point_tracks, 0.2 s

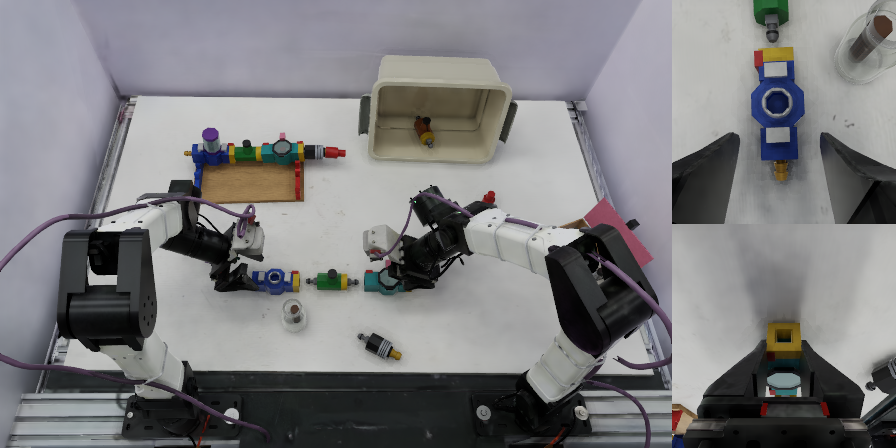R 140 109 1018, -51 44 74, -1 86 -52, 30. L -154 91 986, 81 33 48, -3 85 -53, 58. Camera 954, 1 -52 -85
0: (446.3, 254.7, 0.929)
1: (405.5, 267.3, 1.031)
2: (407.0, 290.2, 1.005)
10: (197.5, 252.5, 0.929)
11: (254.0, 289.6, 0.966)
12: (258.5, 253.4, 1.007)

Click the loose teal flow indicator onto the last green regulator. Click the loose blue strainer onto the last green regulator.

0: (446.5, 254.9, 0.929)
1: (406.1, 274.2, 1.023)
2: (406.7, 283.3, 1.013)
10: (193.2, 252.9, 0.932)
11: (251.9, 288.0, 0.962)
12: (256.3, 251.8, 1.004)
